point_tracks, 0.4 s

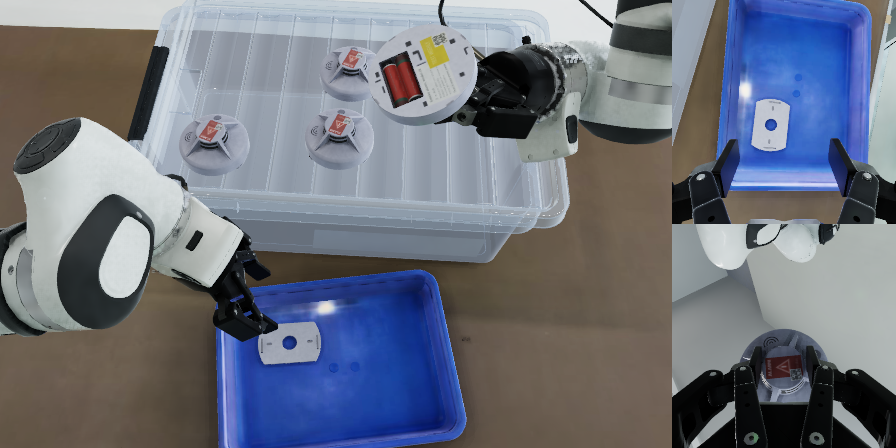R 85 -119 600, -75 22 -62, 59 63 -50, 45. L -87 97 795, 46 48 75, 17 78 -60, 76. Camera 910, -1 -50 -87
0: (501.5, 87.7, 0.674)
1: (403.9, 80.4, 0.616)
2: (449.6, 116.8, 0.583)
10: (207.9, 259.4, 0.705)
11: (270.4, 335.3, 0.767)
12: (262.5, 269.9, 0.824)

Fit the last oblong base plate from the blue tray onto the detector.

0: (501.0, 82.2, 0.675)
1: (417.8, 84.4, 0.606)
2: (435.6, 98.5, 0.594)
10: (222.7, 282.8, 0.749)
11: (279.1, 348.9, 0.818)
12: (278.1, 281.4, 0.866)
